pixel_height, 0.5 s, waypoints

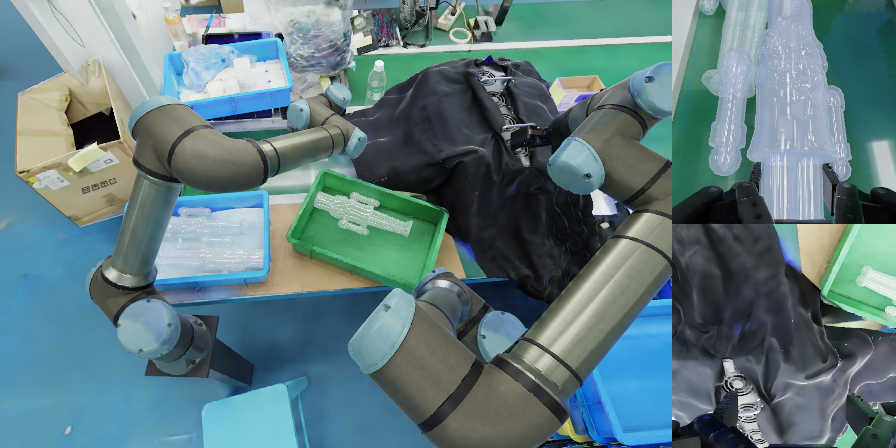R 443 605 527, -1 89 45, -100 -3 3, 88. L -123 985 793, -47 88 -3, -7 -1 100, 49. Camera 1011, 2 88 48, 100 -2 0

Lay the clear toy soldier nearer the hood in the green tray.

L298142131502472500460
